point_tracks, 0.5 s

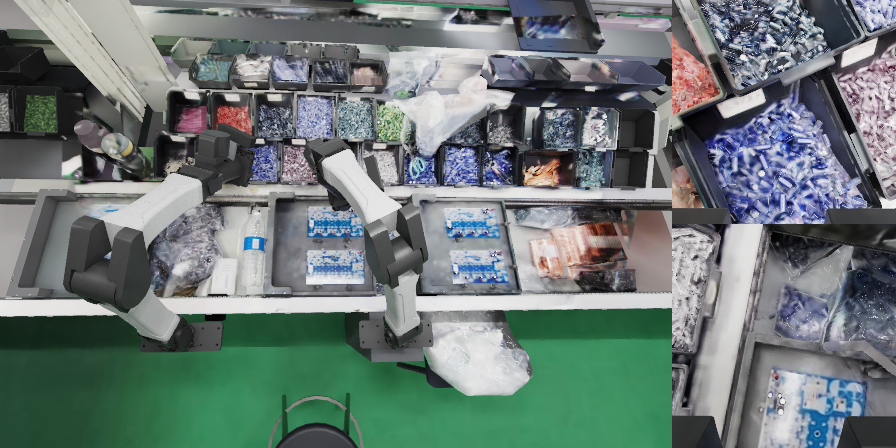R 20 -53 848, 41 25 88, 17 92 -34, 23. L -256 -145 868, 26 -36 89, 90 43 -9, 13. Camera 956, 6 -31 -95
0: (324.2, 190.9, 0.743)
1: (341.5, 198.6, 0.856)
2: (344.3, 212.3, 0.841)
10: (223.4, 184.3, 0.760)
11: (253.1, 176.8, 0.866)
12: (243.2, 172.0, 0.869)

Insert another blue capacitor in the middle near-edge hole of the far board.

0: (324.3, 190.4, 0.738)
1: (341.2, 198.1, 0.852)
2: (344.1, 212.0, 0.837)
